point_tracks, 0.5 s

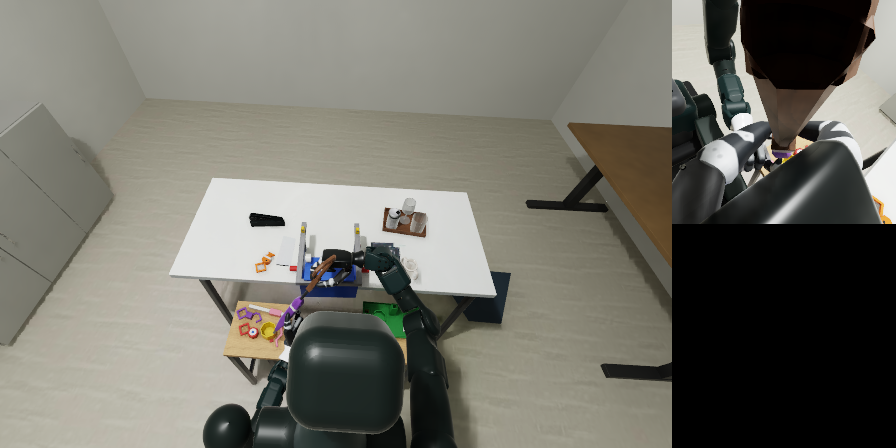R -67 177 924, -70 71 -2, -71 -69 16, 15, tips 7 77 187, 23 115 184, 7 87 132, -14 98 127, -34 112 121. L -151 302 1052, -14 -95 -28, 59 -31 75, 29, tips 10 99 184, 1 136 195, 15 94 146, 37 102 140, 57 114 132. Camera 1134, 2 -62 -78
0: (341.6, 254.1, 0.926)
1: (317.9, 286.4, 0.921)
2: (309.9, 278.1, 0.926)
3: (0.007, 0.077, 0.187)
4: (0.023, 0.115, 0.184)
5: (0.007, 0.087, 0.132)
6: (-0.014, 0.098, 0.127)
7: (-0.034, 0.112, 0.121)
10: (298.7, 340.1, 1.086)
11: (297.4, 307.4, 1.070)
12: (287.6, 314.8, 1.034)
13: (0.010, 0.099, 0.184)
14: (0.001, 0.136, 0.195)
15: (0.015, 0.094, 0.146)
16: (0.037, 0.102, 0.140)
17: (0.057, 0.114, 0.132)

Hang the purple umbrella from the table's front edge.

0: (341.7, 254.5, 0.927)
1: (316.2, 284.7, 0.924)
2: (311.7, 280.0, 0.927)
10: (298.3, 340.2, 1.086)
11: (299.3, 305.9, 1.079)
12: (285.1, 316.6, 1.025)
13: (0.009, 0.095, 0.187)
14: (0.000, 0.143, 0.196)
